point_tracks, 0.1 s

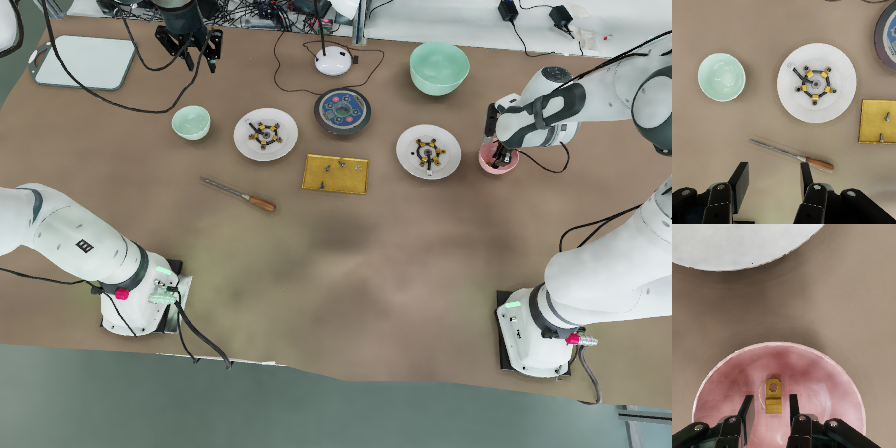R 506 -201 1196, -2 42 91, 26 -88 41, 33. L -310 -365 875, -2 40 92, 100 7 -1, 46. Camera 1044, 1 -40 -92
0: (513.3, 136.4, 1.087)
1: (495.5, 167.1, 1.186)
2: (497.0, 153.5, 1.207)
10: (183.3, 19.5, 0.764)
11: (216.0, 66.8, 0.874)
12: (187.5, 64.9, 0.875)

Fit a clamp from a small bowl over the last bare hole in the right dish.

0: (512.0, 137.7, 1.095)
1: (494.4, 168.1, 1.193)
2: (495.9, 154.7, 1.215)
10: (183.5, 19.4, 0.764)
11: (215.9, 66.7, 0.874)
12: (187.7, 64.9, 0.875)
